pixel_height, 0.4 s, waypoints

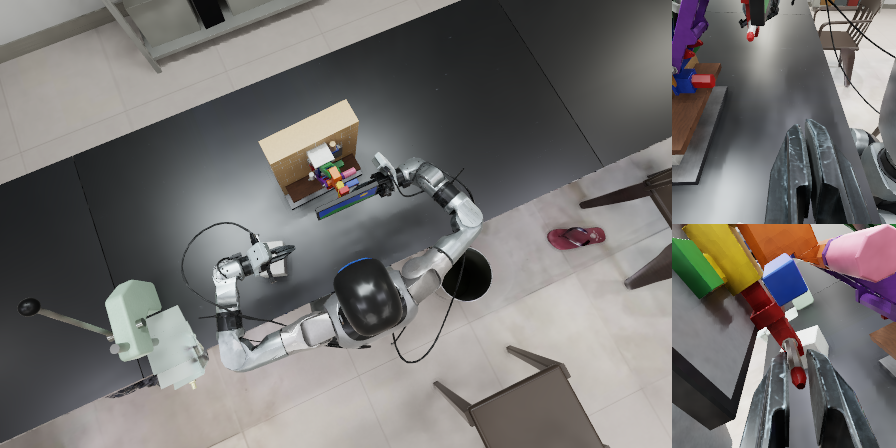R 44 978 296, -93 0 -38, -33 50 80, 10. L -123 990 156, 89 23 40, 42 -3 -91, 0. Camera 1189, -1 98 22, 100 1 0

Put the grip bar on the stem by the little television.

R356193210500500500501 L291249199500499500500
